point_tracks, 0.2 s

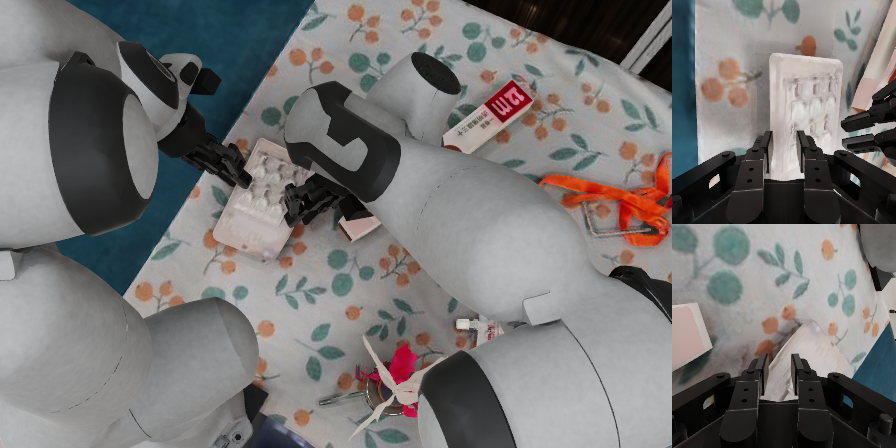R -49 -14 1089, -50 48 72, -77 14 -62, 22. L -149 -70 1102, 52 46 72, 76 15 -63, 22. Camera 1091, 0 -27 -96
0: (344.1, 170.2, 1.003)
1: (313.6, 212.5, 1.103)
2: (290.6, 216.4, 1.076)
10: (179.4, 131.1, 1.015)
11: (244.0, 177.6, 1.089)
12: (224.5, 174.4, 1.115)

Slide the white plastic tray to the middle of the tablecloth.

0: (328.6, 190.3, 0.987)
1: (296.7, 229.1, 1.087)
2: (273.6, 234.5, 1.060)
10: (165.7, 152.4, 1.008)
11: (231.3, 199.1, 1.080)
12: (212.9, 194.5, 1.107)
